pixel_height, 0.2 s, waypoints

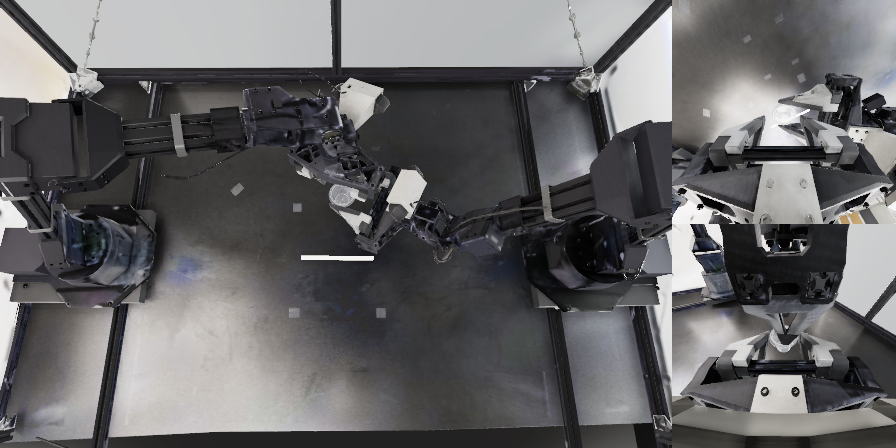R 2 694 257, -86 25 43, 45 0 89, 49. L 0 668 264, 9 100 -4, 89 -10 -45, 60. Camera 809, -1 96 28, 100 1 0

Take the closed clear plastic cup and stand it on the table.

R342194115500500500498 L342192122499501502500
